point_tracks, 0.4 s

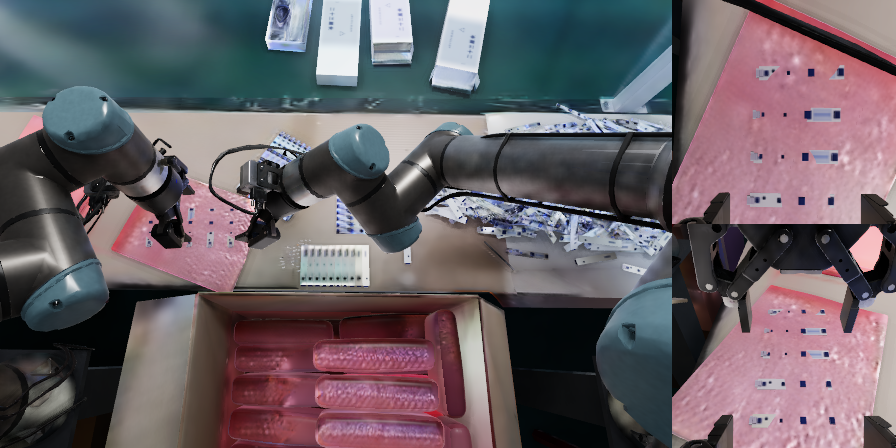R -178 -16 716, -70 27 66, -5 -94 33, 88. L -275 -14 712, 1 33 94, -6 -94 33, 87. Camera 745, -1 -33 -94
0: (279.6, 195.2, 0.637)
1: (239.7, 243.3, 0.698)
2: (241.2, 189.2, 0.733)
10: (159.0, 189.6, 0.598)
11: (189.7, 189.9, 0.729)
12: (185.6, 244.2, 0.694)

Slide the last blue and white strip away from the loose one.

0: (288.0, 188.8, 0.616)
1: (246.1, 239.0, 0.677)
2: (247.3, 183.5, 0.712)
10: (146.2, 182.3, 0.573)
11: (180.3, 184.0, 0.704)
12: (175.5, 240.2, 0.668)
